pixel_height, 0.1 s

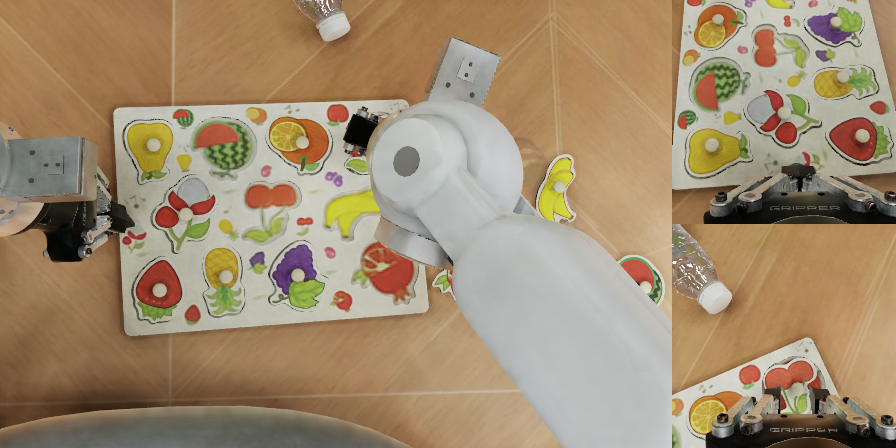R 196 809 215, 10 94 32, 95 1 -33, 25. L -43 828 126, 42 91 1, 1 0 -100, 0. Camera 846, 18 97 15, 98 -18 0

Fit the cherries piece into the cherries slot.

R386136037500500499501 L129224018
